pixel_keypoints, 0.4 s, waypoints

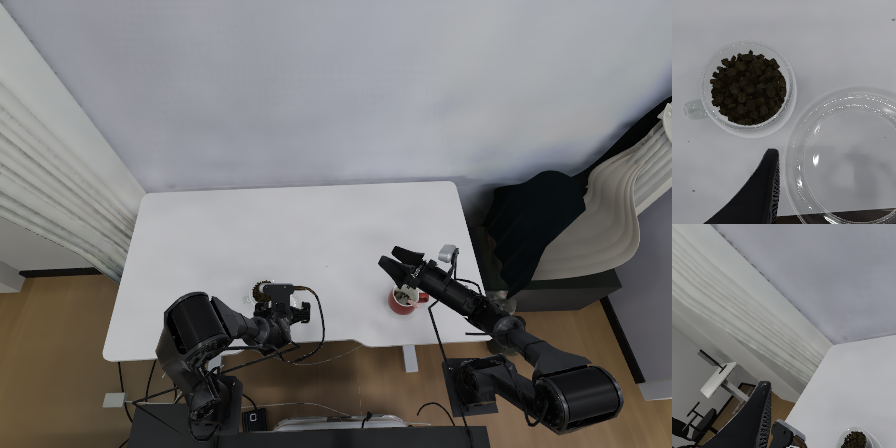R 127 74 830, -82 -50 26, 38 -14 91, 99. L -141 228 1023, -2 -8 100, 100 -1 2, 90. Camera 1160, 1 -51 -86

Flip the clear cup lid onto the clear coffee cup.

R603592500549559495562540503 L421612545446594540412595540
